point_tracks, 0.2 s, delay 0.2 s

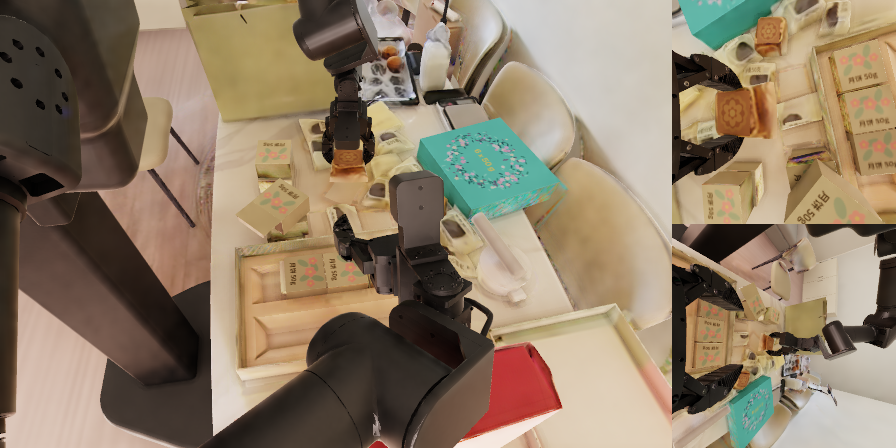R 58 -11 618, -18 -43 89, 98 -17 11, 86. L 29 -153 985, 2 55 83, -100 -2 4, 65. Camera 838, 0 -60 -80
0: (400.4, 256.4, 0.511)
1: (340.2, 222.6, 0.612)
2: (409.4, 210.6, 0.624)
10: (348.6, 121.3, 0.885)
11: (330.4, 159.4, 0.986)
12: (366.1, 160.0, 0.983)

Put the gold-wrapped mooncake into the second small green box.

0: (384.9, 245.8, 0.524)
1: (328.7, 215.4, 0.626)
2: (396.2, 204.4, 0.638)
10: (346.9, 109.8, 0.830)
11: (330.4, 158.5, 0.918)
12: (365.6, 157.2, 0.916)
